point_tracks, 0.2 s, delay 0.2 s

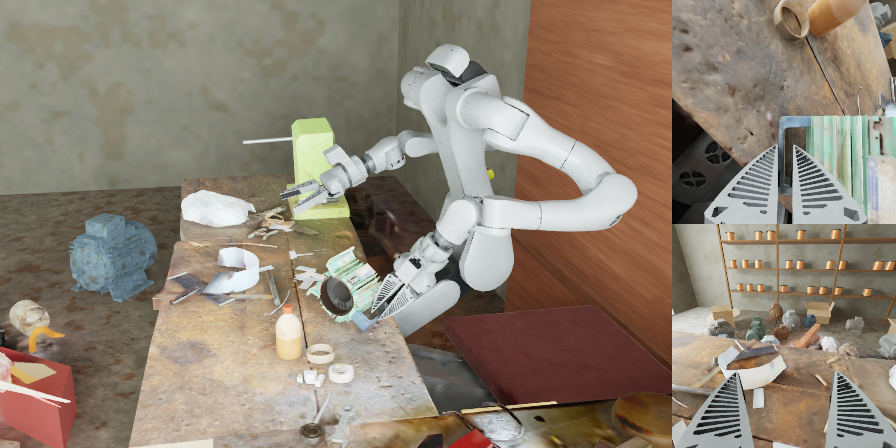R -133 -61 2138, -88 45 -15, -33 -35 88, 119. L 106 210 1779, -54 71 45, -68 -69 25, 16. Camera 844, 0 -94 -34
0: (326.7, 184.4, 2.156)
1: (296.9, 210.9, 2.077)
2: (283.5, 195.3, 2.199)
10: (409.6, 277.8, 1.724)
11: (375.0, 306.1, 1.783)
12: (385.4, 316.8, 1.774)

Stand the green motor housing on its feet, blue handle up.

10: (408.1, 280.9, 1.730)
11: (374.0, 309.2, 1.789)
12: (384.5, 319.9, 1.780)
